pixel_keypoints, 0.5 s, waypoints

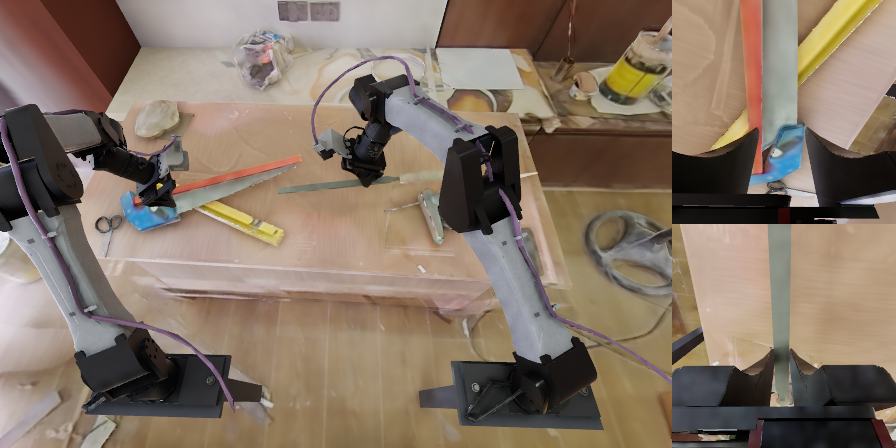R 70 -109 781, -34 52 79, -7 -85 53, 19. L -426 -79 819, 47 25 85, 29 86 -42, 60. Camera 759, -1 -49 -87

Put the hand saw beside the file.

R556373456532418489537411474 L290428500338476498336434502
